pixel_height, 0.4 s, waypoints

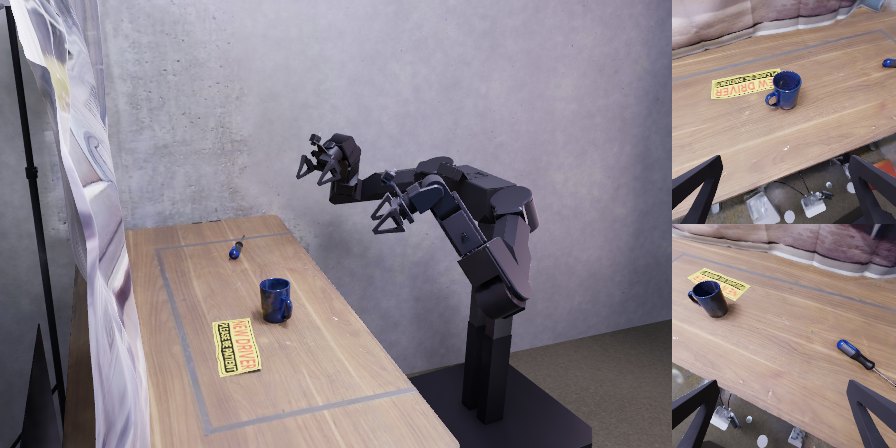R -83 561 1955, -61 55 -57, -69 0 73, 99. L 104 560 1544, -84 54 1, 1 0 100, 99. Base. Camera 840, 0 34 94, 100 0 0

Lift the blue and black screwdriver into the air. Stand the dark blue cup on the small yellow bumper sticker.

R310179279500500500500 L376223280500501500500 B521499503
